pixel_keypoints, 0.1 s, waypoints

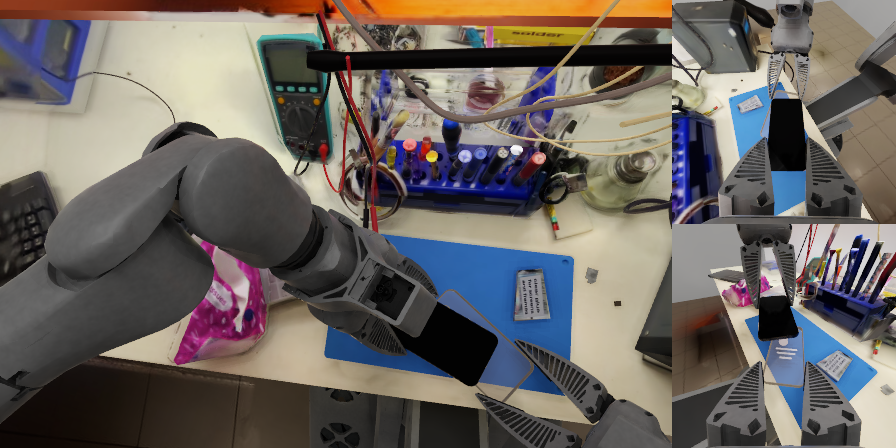R 218 193 568, -52 -29 80, 63 -77 13, 75. L 93 116 544, 52 43 74, -51 85 -13, 69. Camera 660, -12 -23 -97

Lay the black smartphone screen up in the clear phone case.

R775795516661767508691672511 L547595514578666520597616509
